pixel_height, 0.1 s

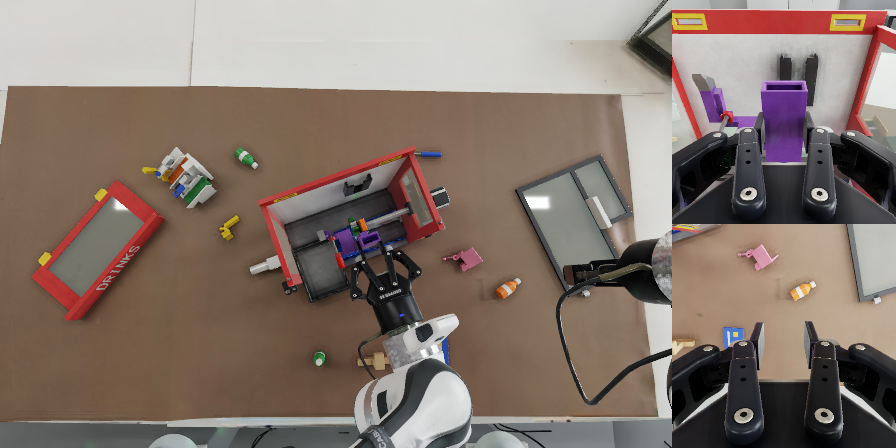R 380 551 7, 0 100 -1, 100 0 7, 36. L 76 693 62, -32 25 91, 94 -1 34, 36. Camera 890, 2 99 14, 100 -2 0

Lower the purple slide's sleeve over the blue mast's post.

R582273339 L371244200500499500465
